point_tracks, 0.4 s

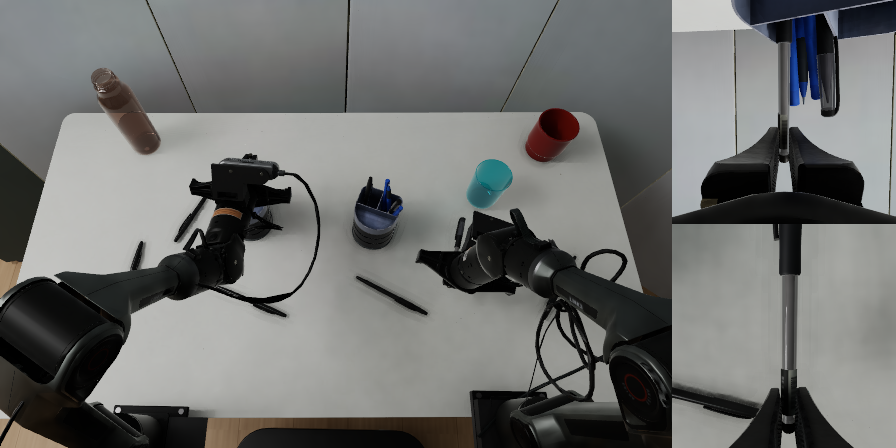R 206 99 815, -9 30 95, 94 33 -2, 7. L -149 -107 797, 10 -74 67, -99 -9 4, 7. Camera 863, 0 -40 -92
0: (477.6, 265.1, 0.701)
1: (444.8, 277.0, 0.815)
2: (459.2, 282.1, 0.815)
10: (233.5, 212.3, 0.717)
11: (242.8, 161.9, 0.798)
12: (258.0, 163.3, 0.797)

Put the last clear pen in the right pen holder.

0: (477.3, 254.8, 0.687)
1: (439.8, 268.2, 0.799)
2: (449.5, 274.4, 0.799)
10: (230.0, 217.3, 0.706)
11: (235.9, 166.0, 0.789)
12: (261.3, 168.9, 0.787)
